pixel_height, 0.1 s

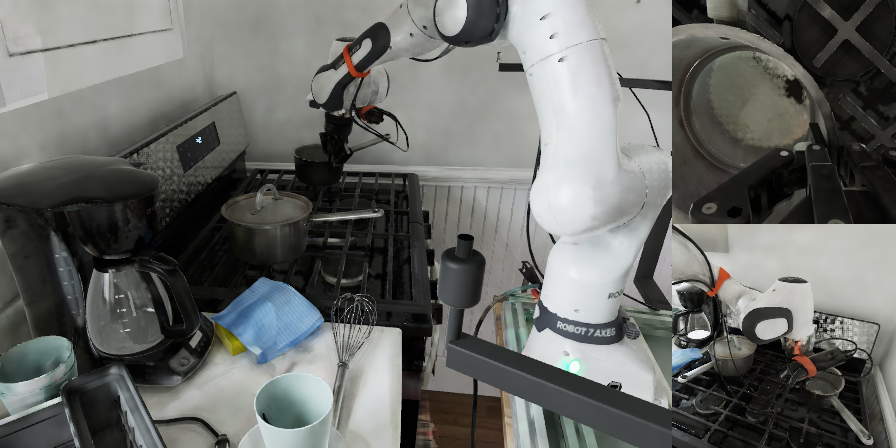R -9 420 1279, -12 97 20, 54 23 -81, 8. Camera 543, 0 42 91, 100 0 0

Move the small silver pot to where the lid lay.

R353168130495505499492
